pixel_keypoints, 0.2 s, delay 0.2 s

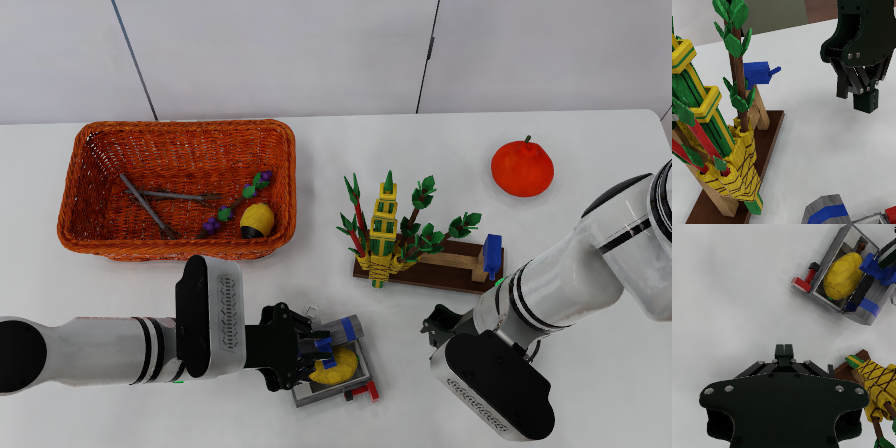R 114 144 684, -25 41 87, -73 -67 11, 0. L -20 134 695, 72 11 68, 10 96 -26, 16. Camera 764, 0 -50 -87

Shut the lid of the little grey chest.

R649667500605708505590694501 L399723498488737503491695492
